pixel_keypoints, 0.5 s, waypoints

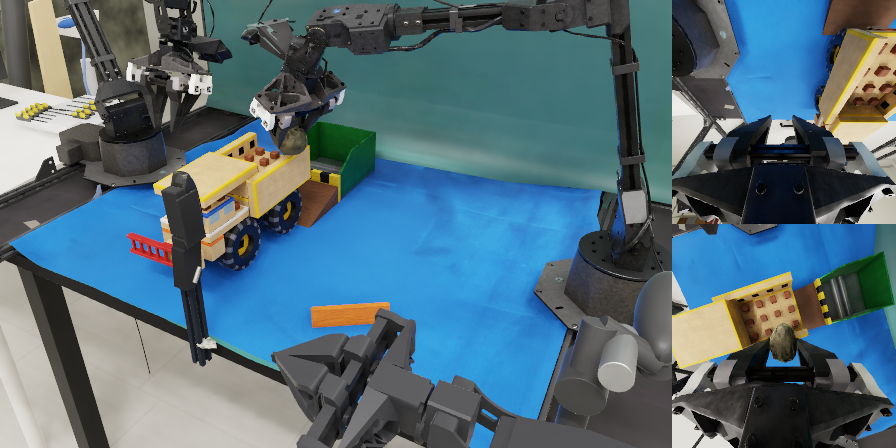R -77 -143 940, -29 58 76, 72 -38 57, 38. L -291 -173 998, -13 95 30, 87 25 -42, 34. Camera 546, 0 -86 -51

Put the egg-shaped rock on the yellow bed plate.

R449268529418358522424352502 L335242500345354499320346501
